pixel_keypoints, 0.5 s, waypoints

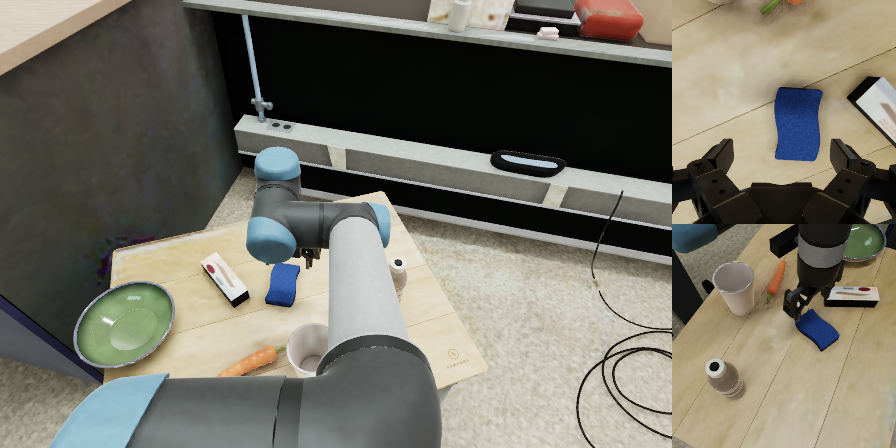R -109 88 842, -3 66 75, -99 -9 4, 85. Camera 825, 3 -66 -75

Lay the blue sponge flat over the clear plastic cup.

R444537600467581593428578588
